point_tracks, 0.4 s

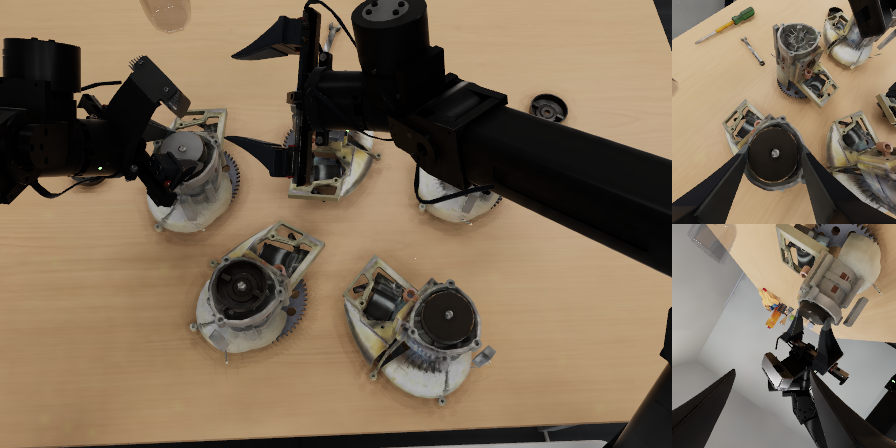R -101 -132 595, -92 -12 37, -8 99 11, 78. L -186 -88 676, 52 -10 85, 64 70 -31, 54. Camera 709, 1 -42 -91
0: (346.5, 101.5, 0.551)
1: (242.5, 49.2, 0.590)
2: (236.6, 144.3, 0.600)
10: (89.1, 149.1, 0.574)
11: (196.9, 170.8, 0.664)
12: (162.1, 129.6, 0.687)

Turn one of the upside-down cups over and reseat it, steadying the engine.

0: (346.4, 101.6, 0.551)
1: (242.4, 48.9, 0.589)
2: (236.5, 144.8, 0.600)
10: (55.8, 128.1, 0.529)
11: (173.2, 131.1, 0.615)
12: (155.7, 114.7, 0.629)
